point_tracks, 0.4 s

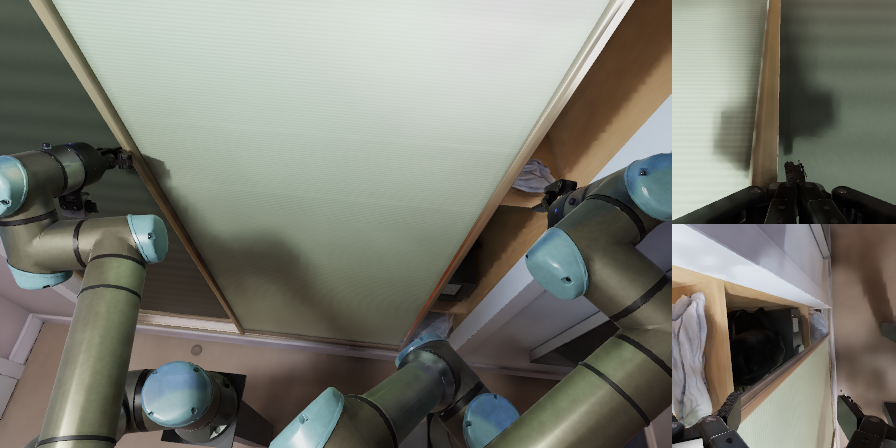R 369 14 762, 2 18 98, -19 97 -18, 79. L -437 -145 840, 6 -32 94, -99 -10 3, 0. Camera 1578, 2 -51 -86
0: (571.8, 218.6, 0.645)
1: (539.1, 205.8, 0.771)
2: (533.7, 257.8, 0.754)
10: (83.2, 163.3, 0.727)
11: (115.8, 151.8, 0.840)
12: (125.6, 152.8, 0.840)

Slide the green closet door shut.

0: (571.8, 218.5, 0.644)
1: (539.1, 205.8, 0.771)
2: (533.7, 257.8, 0.753)
10: (98.7, 165.1, 0.725)
11: (129.6, 153.4, 0.839)
12: (139.3, 154.3, 0.838)
